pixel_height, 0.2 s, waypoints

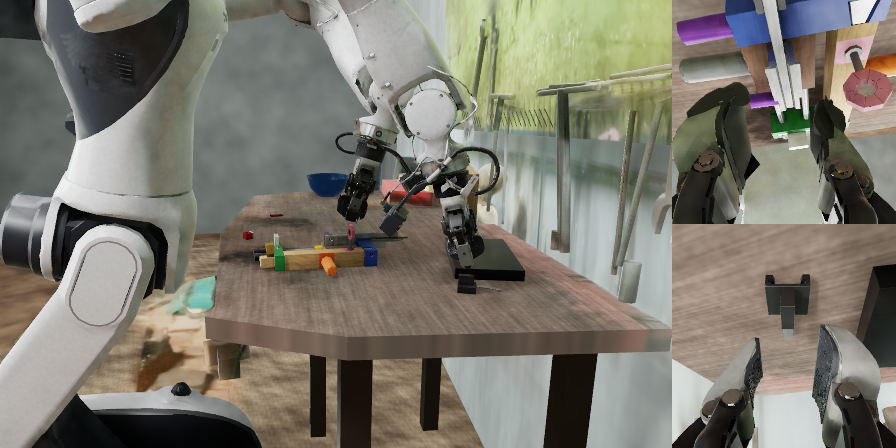R 217 282 910, 25 97 -6, 22 0 97, 33. L 31 251 1104, -29 95 -12, 7 -10 -99, 34. Camera 336, 0 24 97, 100 0 0

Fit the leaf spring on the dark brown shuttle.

R467259055500500500501 L352208097478516491501
